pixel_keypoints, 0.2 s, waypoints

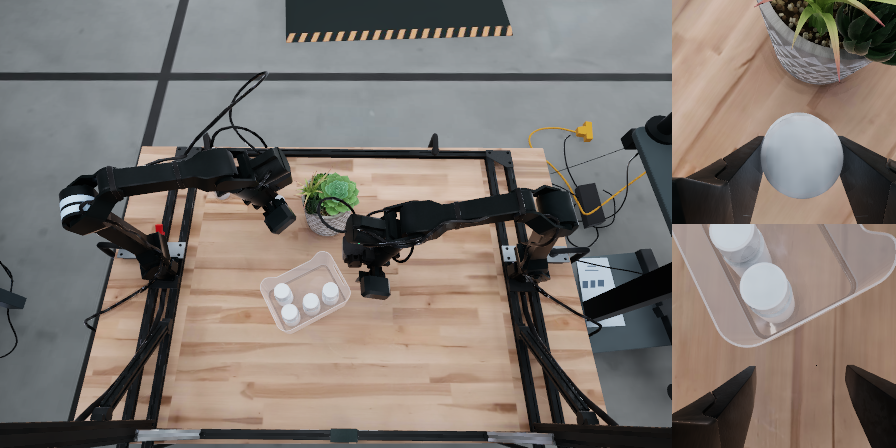R 54 108 965, -40 49 78, -3 -85 52, 47. L -143 -49 1000, 30 20 93, 56 75 -34, 37. Camera 1046, 1 -42 -91

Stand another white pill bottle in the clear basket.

R550534499525584501524551498 L420456494449486496439465493
